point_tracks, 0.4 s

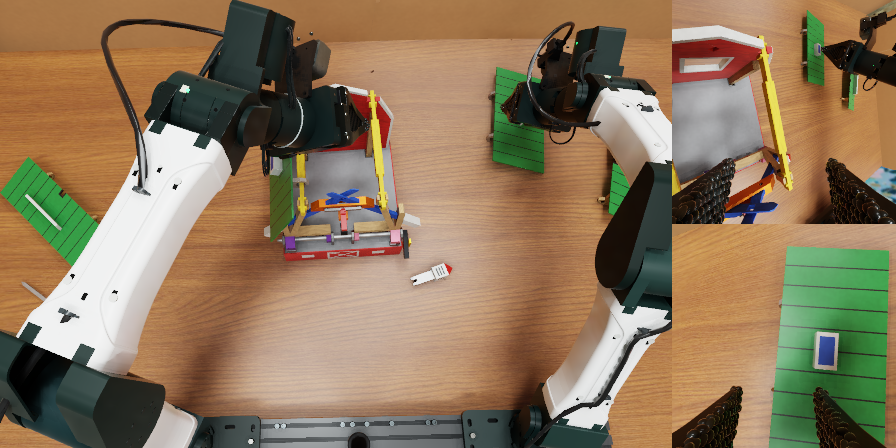R 331 -208 821, -18 -20 96, 97 15 21, 43. L 7 -123 593, 59 -7 80, 80 -6 -60, 59. Camera 789, 0 -35 -94
0: (561.2, 106.0, 0.706)
1: (502.5, 106.1, 0.815)
2: (533.0, 113.0, 0.828)
10: (277.9, 119.8, 0.497)
11: (366.8, 124.4, 0.570)
12: (318.0, 135.7, 0.617)

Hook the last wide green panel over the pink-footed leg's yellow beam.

0: (570.2, 108.4, 0.720)
1: (515.0, 108.1, 0.833)
2: (545.4, 116.2, 0.842)
10: (277.9, 119.8, 0.497)
11: (366.9, 124.4, 0.570)
12: (317.8, 135.8, 0.617)
